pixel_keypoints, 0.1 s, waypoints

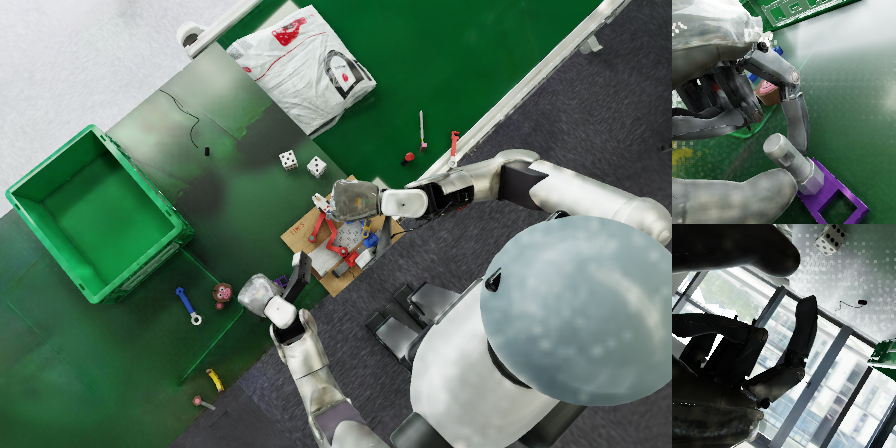R 9 -18 1033, -38 -7 92, -93 2 -38, 17, tips 90 104 104, 39 135 132, 15 103 70, -4 109 76, -20 105 68. L -168 164 1194, -1 19 98, 84 54 -10, 13, tips 91 -111 95, 40 -132 129, 15 -102 70, -3 -112 70, -17 -107 70. Camera 1236, -1 -18 -98

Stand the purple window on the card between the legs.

R526494500512489501495489499t500501500i500499500 L430586467439593471433587470m500500500
